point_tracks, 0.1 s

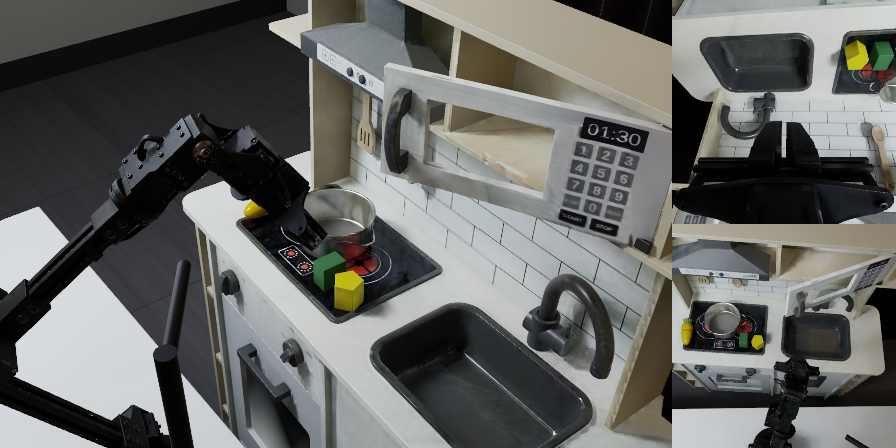R -28 8 731, 54 48 69, -49 -48 73, 6. Camera 699, 0 -80 -60
0: (228.8, 166.7, 0.648)
1: (313.8, 239.2, 0.721)
2: (301.3, 226.1, 0.740)

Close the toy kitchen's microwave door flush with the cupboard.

0: (251.9, 135.7, 0.643)
1: (345.2, 199.7, 0.715)
2: (333.7, 188.0, 0.733)
